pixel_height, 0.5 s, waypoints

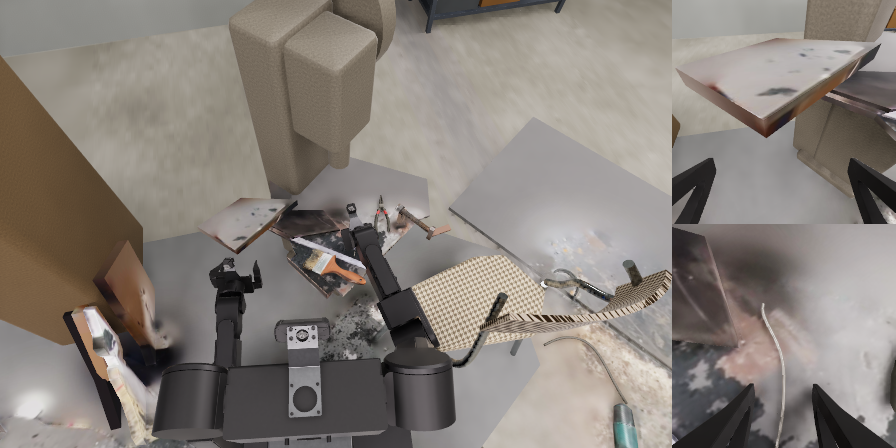R 53 1199 654, -16 85 51, 95 0 30, 43. L -301 1148 524, -4 38 92, 100 -1 5, 99. Camera 1205, 0 86 50, 100 0 0

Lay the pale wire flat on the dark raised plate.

R353236000500499500457 L240265056500500500499
